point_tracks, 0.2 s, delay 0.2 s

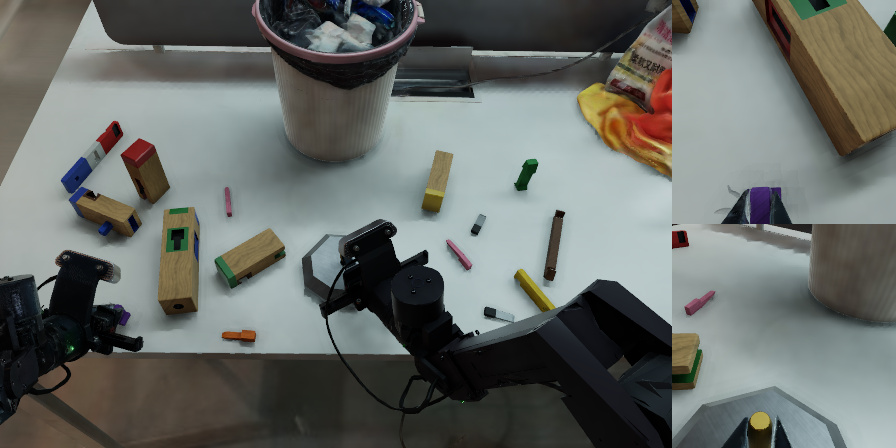R 18 43 767, -49 -52 70, 86 -40 31, 11. L -314 124 727, 17 -14 98, 97 22 -13, 9. Camera 716, 2 -58 -81
0: (394.1, 303.7, 0.683)
1: (339.2, 257.2, 0.762)
2: (357.3, 248.4, 0.772)
10: (53.2, 343.5, 0.610)
11: (122.2, 314.7, 0.725)
12: (103.7, 309.9, 0.729)

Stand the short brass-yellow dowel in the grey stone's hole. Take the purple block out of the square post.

0: (394.2, 303.7, 0.683)
1: (342.5, 255.6, 0.764)
2: (354.0, 250.0, 0.770)
10: (57.4, 346.1, 0.619)
11: (122.2, 316.7, 0.734)
12: (109.5, 313.3, 0.737)
